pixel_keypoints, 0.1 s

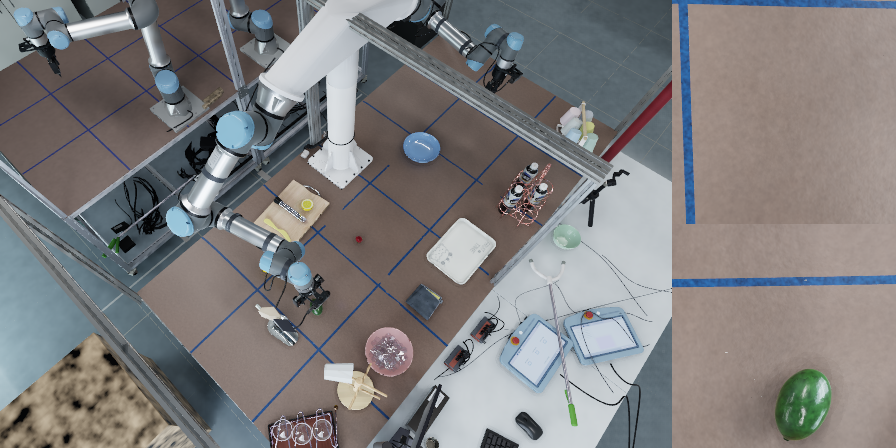R -104 291 1782, 7 40 92, -70 68 -24, 87. L 803 -676 2261, -10 58 81, -71 53 -47, 70. Camera 1939, 0 -45 -89

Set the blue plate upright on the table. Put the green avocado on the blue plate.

R472590514485591512465615512 L641282517629317512634310513
